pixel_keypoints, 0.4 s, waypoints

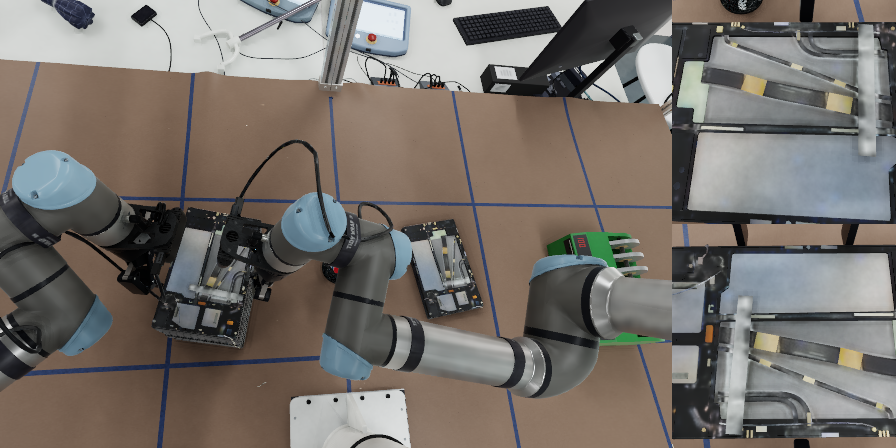R -154 100 788, -42 34 84, 11 -90 42, 0. L -326 75 780, 9 43 90, -11 90 -42, 88. Camera 980, 17 -37 -92

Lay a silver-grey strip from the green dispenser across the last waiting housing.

R446551476426584480428570480 L286514471313595474330514476
